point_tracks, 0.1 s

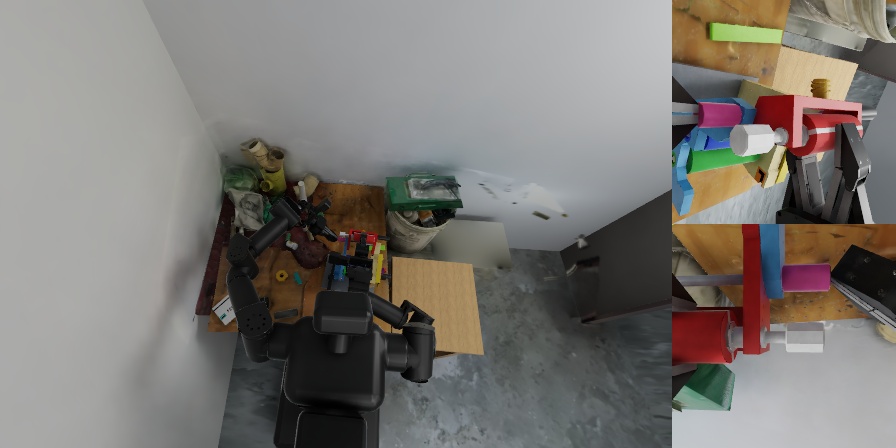R 118 63 1283, 15 -61 78, 9 -78 -62, 36. L -9 64 1332, 73 61 32, -14 59 -79, 2. Camera 1424, 2 -47 -88
0: (360.9, 257.7, 1.189)
1: (362.3, 243.2, 1.300)
2: (364.1, 233.7, 1.265)
10: (314.0, 222.1, 1.294)
11: (333.6, 239.7, 1.324)
12: (334.3, 236.7, 1.341)

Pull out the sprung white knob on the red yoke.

0: (361.0, 257.7, 1.189)
1: (362.2, 244.2, 1.304)
2: (364.5, 232.5, 1.261)
10: (307.5, 221.9, 1.290)
11: (327.3, 239.7, 1.319)
12: (328.1, 236.7, 1.336)
